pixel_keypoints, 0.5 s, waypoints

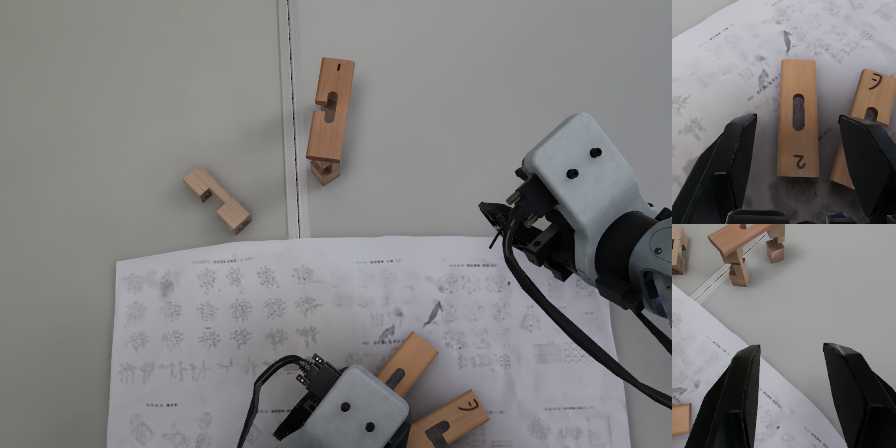R 129 -22 620, -51 -35 78, 75 -62 21, 33. L 32 136 657, 49 -37 79, 76 62 -19, 47. Camera 708, 0 -31 -95

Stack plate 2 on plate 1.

R802548500646493499701420501 L459882501575805500504715501
